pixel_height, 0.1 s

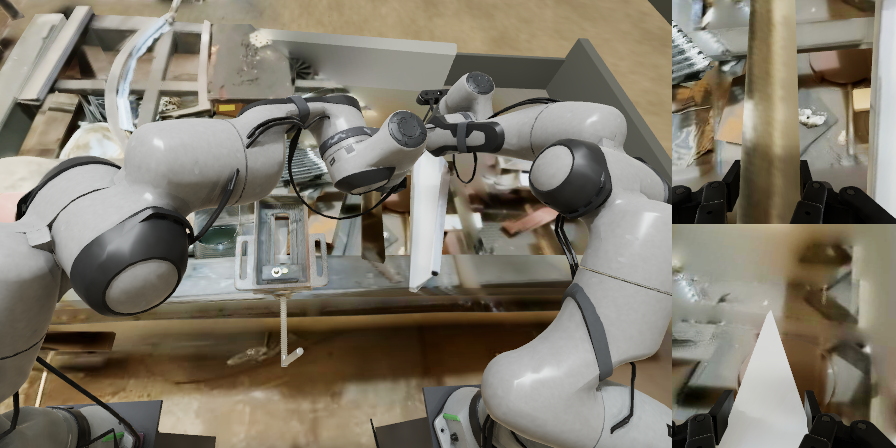R 358 847 835, -7 94 34, 98 1 19, 62. L 158 744 553, 1 94 33, 100 0 -4, 49. Camera 1152, 8 85 52, 100 -9 0

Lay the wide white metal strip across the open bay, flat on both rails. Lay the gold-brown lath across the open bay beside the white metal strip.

R412141306499491500462 L377200353501490500460
